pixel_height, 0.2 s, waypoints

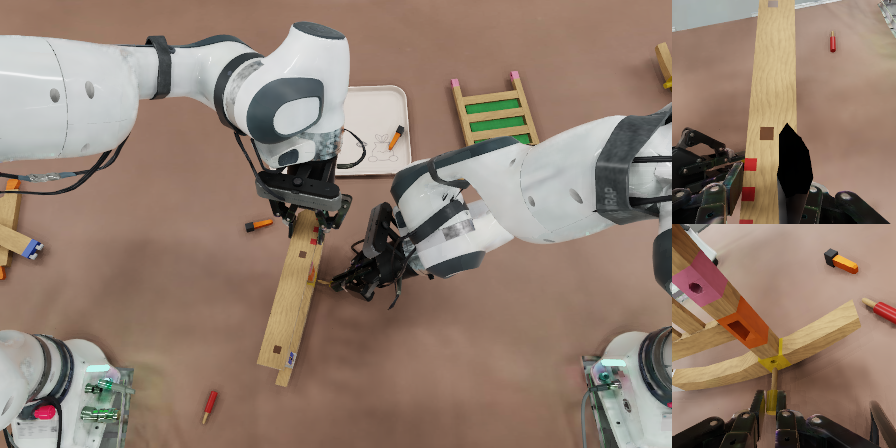R -16 1006 252, -77 62 -15, 18 43 88, 11. L -71 848 299, -11 87 -48, -97 1 23, 44. Camera 1034, -2 94 35, 100 2 0

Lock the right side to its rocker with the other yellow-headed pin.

R341283033500500500489 L306233186500500500460
